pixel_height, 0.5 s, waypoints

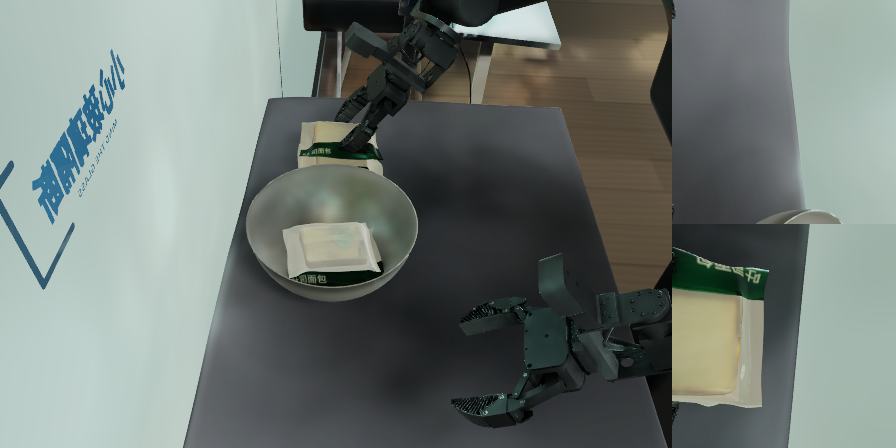R 15 748 942, -62 78 -2, -3 0 100, 77. L 148 677 396, -79 59 17, 21 1 98, 105. Camera 875, 0 73 69, 100 -1 0

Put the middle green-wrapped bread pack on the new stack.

R342141109501501499498
